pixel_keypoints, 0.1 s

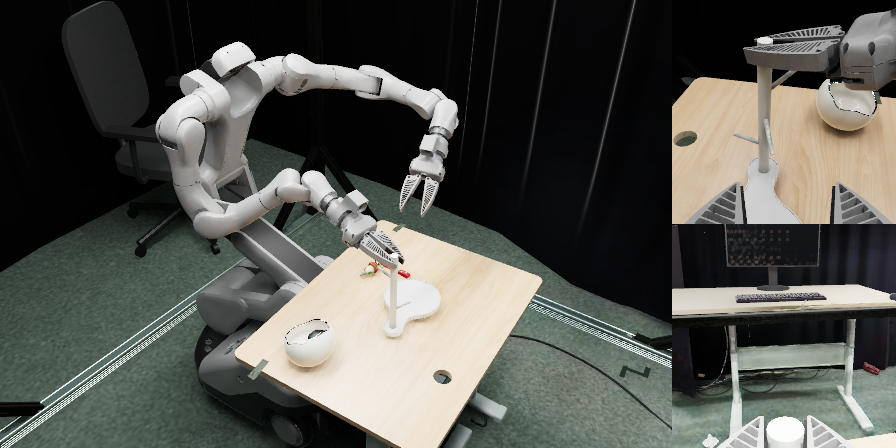R 156 97 1635, 67 60 -44, -72 39 -57, 21. L 221 -43 1818, -35 87 -34, -91 -24 32, 53. Camera 1257, 0 -83 -56

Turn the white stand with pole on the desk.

R529519505562558501557563509 L590423499564470499591480497
